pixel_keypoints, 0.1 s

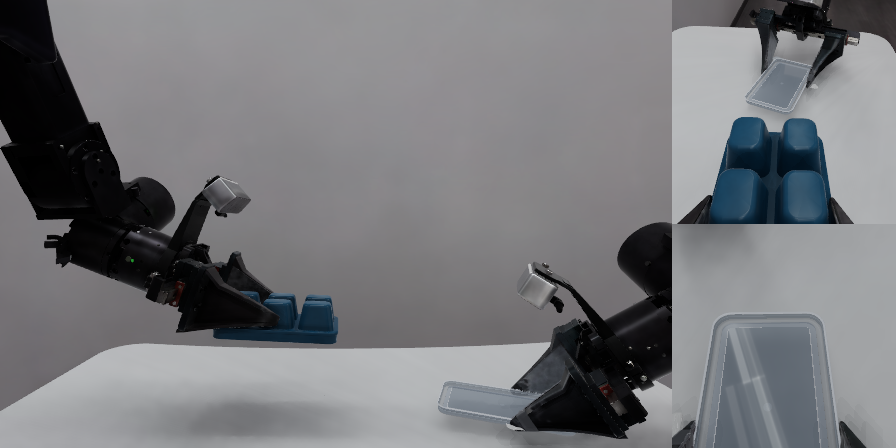R 176 167 399, -75 58 32, 37 -3 93, 68. L -63 81 407, 93 36 -1, -2 1 -100, 55. Camera 204, -1 -100 -4

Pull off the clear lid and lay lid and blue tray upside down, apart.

R818691496692813520690762481 L290590500400666519414643473
